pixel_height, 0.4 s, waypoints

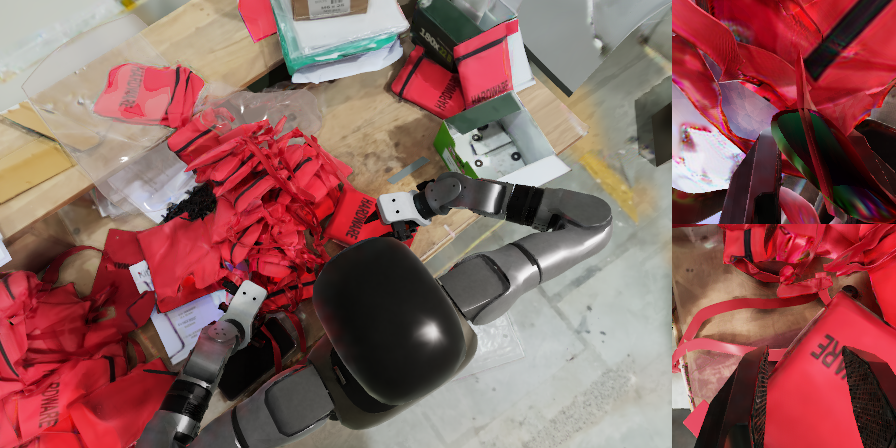R 54 763 207, -75 62 -22, -28 0 96, 34. L -168 852 70, 21 90 38, 89 -1 -46, 21. Camera 876, -2 96 28, 100 2 0

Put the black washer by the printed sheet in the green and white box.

R373232114500500500501 L258312023499500501499
